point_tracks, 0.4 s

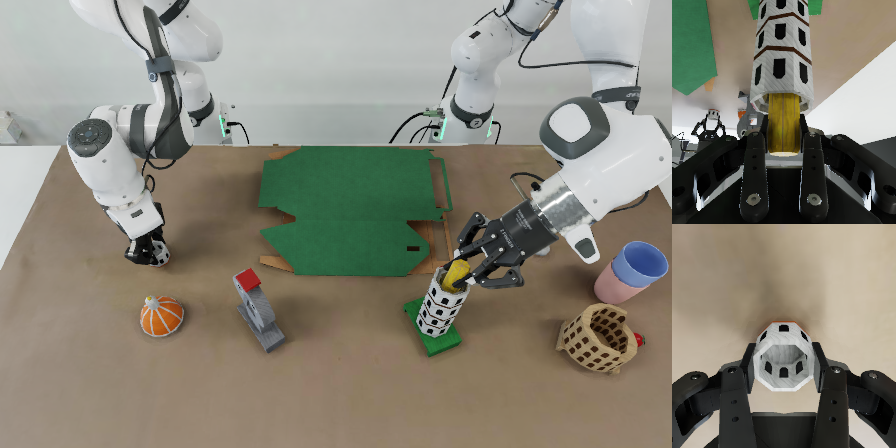R -396 60 989, -2 58 81, -11 81 -58, 47. L 199 83 745, -68 56 47, 28 79 -54, 31. Camera 878, 2 -58 -81
0: (137.5, 219.2, 0.892)
1: (161.1, 238.7, 1.009)
2: (150.8, 264.6, 0.970)
10: (519.2, 234.0, 0.689)
11: (462.8, 287.5, 0.731)
12: (449.6, 261.3, 0.759)

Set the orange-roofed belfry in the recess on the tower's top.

0: (136.9, 217.7, 0.891)
1: (157.6, 245.1, 0.996)
2: (153.4, 255.3, 0.981)
10: (519.3, 232.8, 0.686)
11: (458.5, 278.3, 0.737)
12: (453.4, 268.0, 0.748)
